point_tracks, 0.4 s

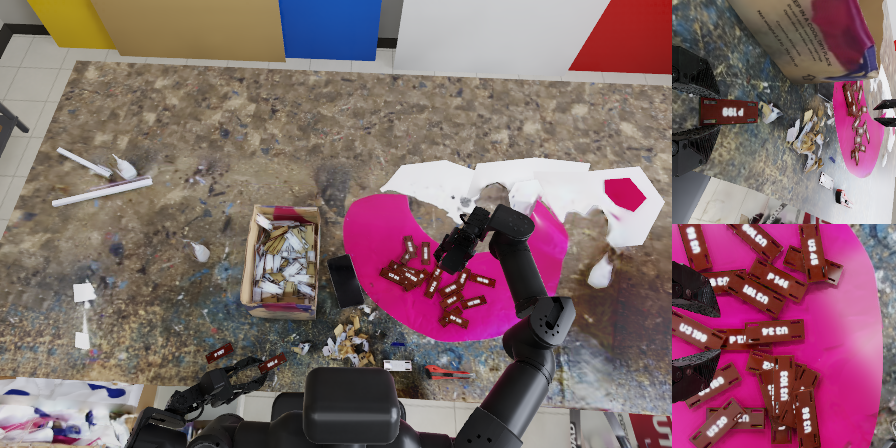R 342 125 1289, -7 50 86, -83 -51 23, 36. L -206 411 1177, 72 -14 68, 49 79 -36, 28. Camera 1280, 0 -41 -91
0: (458.6, 246.8, 1.185)
1: (454.0, 269.0, 1.283)
2: (438.0, 259.4, 1.295)
10: (225.2, 385.3, 1.096)
11: (267.0, 376.2, 1.169)
12: (259.9, 360.8, 1.186)

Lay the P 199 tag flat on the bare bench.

0: (458.7, 246.8, 1.185)
1: (454.2, 268.9, 1.282)
2: (438.1, 259.3, 1.295)
10: (225.5, 385.2, 1.107)
11: (265.8, 373.8, 1.182)
12: (260.9, 363.0, 1.195)
